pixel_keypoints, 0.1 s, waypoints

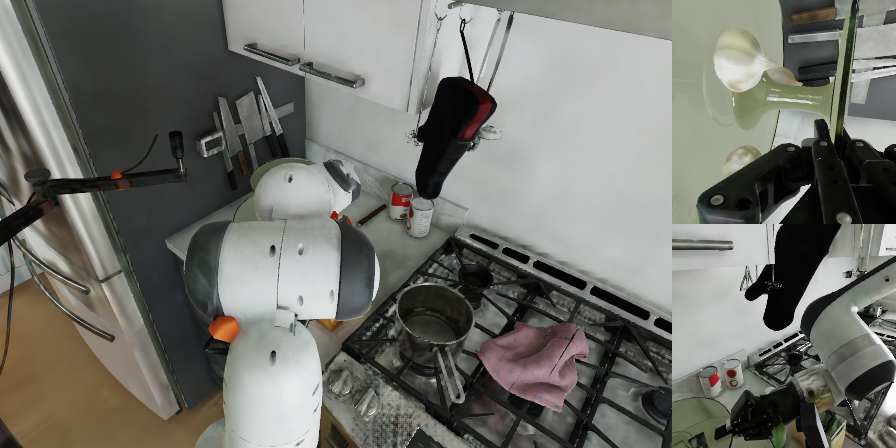R -103 -66 1157, -31 -37 88, -7 -91 -41, 6. Camera 892, 2 -78 -63

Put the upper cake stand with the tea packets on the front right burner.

R473471482461454482461444485
